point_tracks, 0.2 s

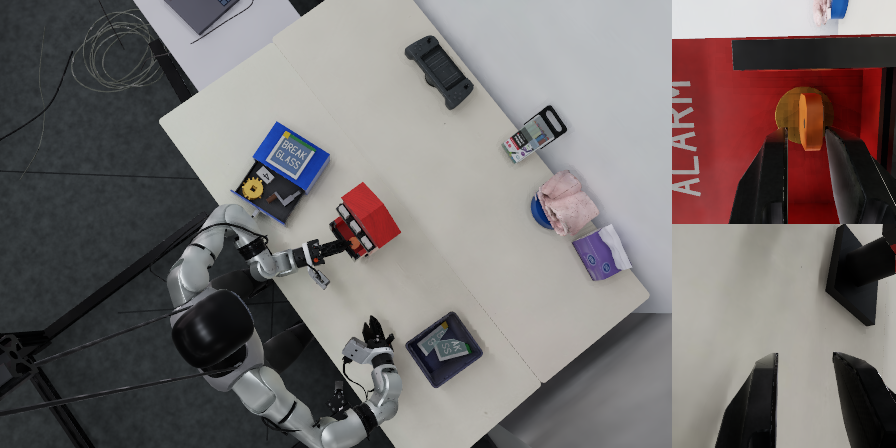R 83 244 1391, -23 -69 69, 45 -70 -55, 24. L 25 49 1375, 96 -27 5, -1 14 99, 17. Camera 1504, 0 -15 -99
0: (383.4, 365.0, 1.308)
1: (365.2, 328.4, 1.403)
2: (373.8, 317.6, 1.378)
10: (299.0, 257.9, 1.370)
11: (346.1, 245.1, 1.394)
12: (346.5, 243.5, 1.357)

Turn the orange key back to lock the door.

0: (383.5, 365.0, 1.308)
1: (365.2, 328.5, 1.403)
2: (373.9, 317.6, 1.378)
10: (302.6, 257.2, 1.370)
11: (349.8, 244.7, 1.394)
12: (350.3, 242.9, 1.357)
